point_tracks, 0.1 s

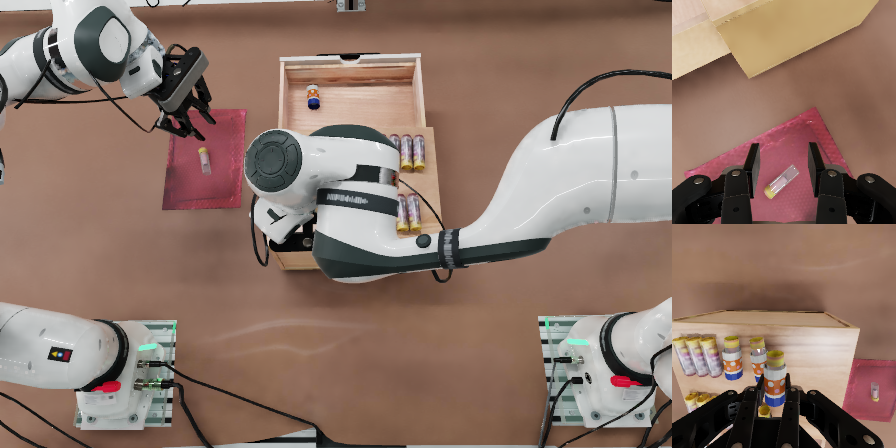R -20 -38 834, 14 11 98, -99 5 13, 29. L -276 -201 934, 35 47 81, -45 84 -30, 41. Camera 1046, -3 -32 -95
0: (313.2, 192.0, 0.716)
1: (338.1, 203.0, 0.831)
2: (312.5, 204.5, 0.837)
10: (166.8, 87.0, 0.837)
11: (196.6, 139.6, 0.925)
12: (212.2, 116.8, 0.944)

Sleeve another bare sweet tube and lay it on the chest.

0: (304.1, 196.8, 0.747)
1: (324.0, 211.5, 0.862)
2: (314.0, 212.7, 0.865)
10: (169.7, 91.7, 0.897)
11: (184.9, 134.3, 1.002)
12: (208.0, 119.5, 1.008)
